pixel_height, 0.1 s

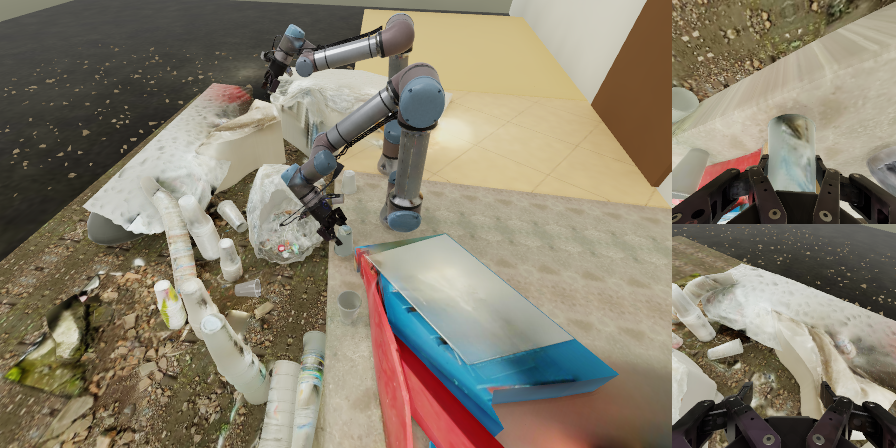R -339 677 1597, -54 83 -12, -32 -8 95, 87. L 28 913 873, 61 72 -33, 47 0 88, 61. Camera 1171, 0 69 72, 100 0 0

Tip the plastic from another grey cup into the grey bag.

R265093494500500500501 L348240253499497498459
